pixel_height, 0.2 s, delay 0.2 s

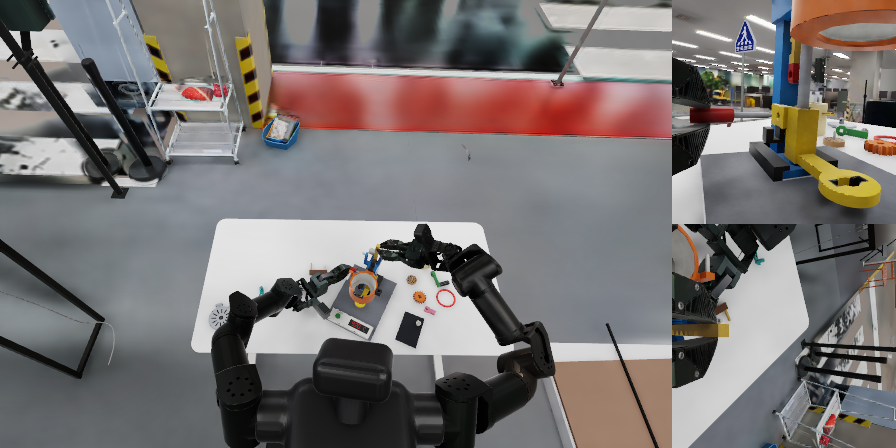R 173 1097 644, -77 50 41, 47 0 88, 12. L 78 1329 690, 82 12 56, -5 99 -13, 15. Camera 1399, 2 83 56, 100 -2 0

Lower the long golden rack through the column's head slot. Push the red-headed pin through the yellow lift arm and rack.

R380251288499500500488 L348268070500500500485
